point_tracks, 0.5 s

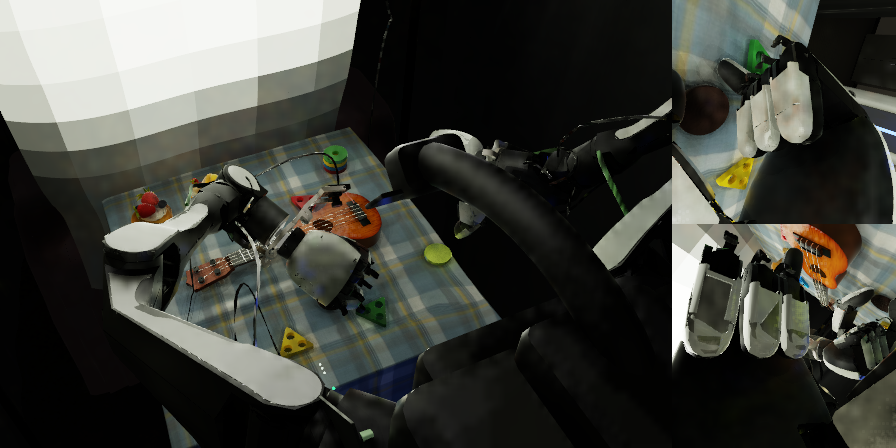R 154 -27 1106, -38 74 55, 78 58 -24, 93, tips 37 135 71, 40 13 87, 26 79 3, 39 82 -12, 57 74 -22. L 16 93 1075, 21 49 85, 73 50 -47, 28, tips 23 -99 80, 24 -49 85, 19 -76 14, 35 -75 4, 52 -75 -7. Camera 857, 0 -69 -73
0: (468.1, 147.2, 1.040)
1: (403.6, 187.0, 1.120)
2: (460.5, 227.4, 1.093)
3: (0.037, 0.135, 0.071)
4: (0.040, 0.013, 0.087)
5: (0.026, 0.079, 0.003)
6: (0.039, 0.082, -0.012)
7: (0.057, 0.074, -0.022)
10: (329.1, 248.1, 0.974)
11: (357.5, 291.7, 1.064)
12: (334.6, 275.2, 1.087)
13: (0.023, -0.099, 0.080)
14: (0.024, -0.049, 0.085)
15: (0.019, -0.076, 0.014)
16: (0.035, -0.075, 0.004)
17: (0.052, -0.075, -0.007)

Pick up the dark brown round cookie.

0: (468.2, 147.0, 1.040)
1: (403.7, 186.8, 1.120)
2: (460.6, 227.3, 1.093)
10: (305.7, 259.0, 0.960)
11: (335.5, 300.9, 1.052)
12: (313.6, 285.3, 1.073)
